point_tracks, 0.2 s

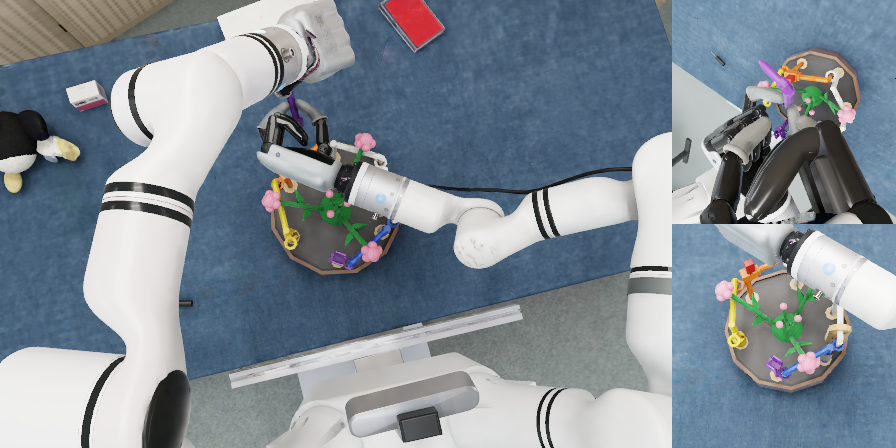R -61 -168 694, -5 -86 50, -99 12 10, 8, tips -19 105 109, -36 114 135, -30 83 79, -44 83 63, -60 81 54. L -52 -183 647, -20 41 89, 70 -58 42, 25, tips 17 97 121, 42 120 139, 32 81 77, 43 81 61, 56 86 48. Camera 1008, 0 -10 -99
0: (292.8, 173.4, 0.633)
1: (301.9, 102.0, 0.692)
2: (282.2, 104.9, 0.695)
3: (-0.019, 0.105, 0.109)
4: (-0.036, 0.114, 0.135)
5: (-0.030, 0.083, 0.079)
6: (-0.044, 0.083, 0.063)
7: (-0.060, 0.081, 0.054)
10: (310.4, 9.9, 0.540)
11: (308.4, 75.0, 0.656)
12: (283.1, 90.9, 0.637)
13: (0.017, 0.097, 0.121)
14: (0.042, 0.120, 0.139)
15: (0.032, 0.081, 0.077)
16: (0.043, 0.081, 0.061)
17: (0.056, 0.086, 0.048)

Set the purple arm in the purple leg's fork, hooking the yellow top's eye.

0: (292.7, 173.4, 0.633)
1: (299.1, 102.4, 0.693)
2: (285.0, 104.5, 0.695)
3: (-0.019, 0.104, 0.110)
10: (309.4, 10.6, 0.544)
11: (306.7, 75.9, 0.659)
12: (283.0, 90.8, 0.641)
